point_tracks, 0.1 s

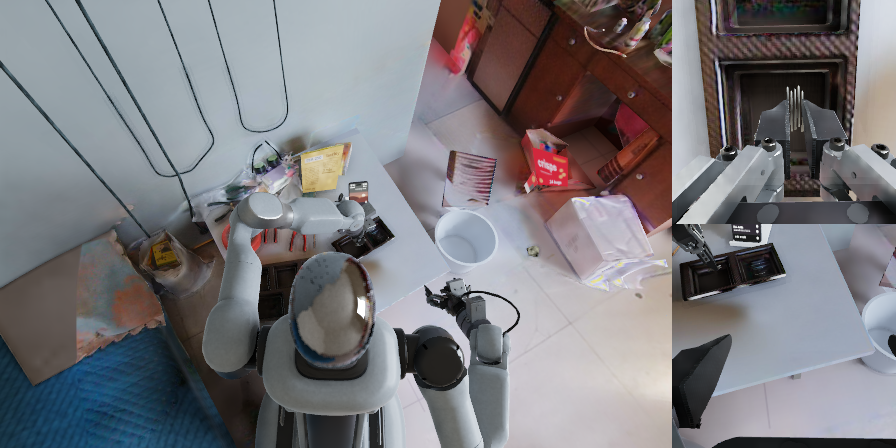R 329 186 1305, -21 -40 89, 97 -21 14, 98. L 87 73 1577, 16 36 92, 55 74 -39, 11. Camera 1485, 1 -47 -88
0: (457.0, 303.9, 1.198)
1: (421.7, 286.6, 1.297)
2: (456.3, 278.0, 1.313)
10: (354.8, 232.5, 1.466)
11: (360.9, 246.1, 1.571)
12: (356.3, 240.0, 1.583)

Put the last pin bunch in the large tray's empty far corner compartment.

10: (354.5, 232.0, 1.465)
11: (360.5, 245.4, 1.570)
12: (356.2, 239.7, 1.581)
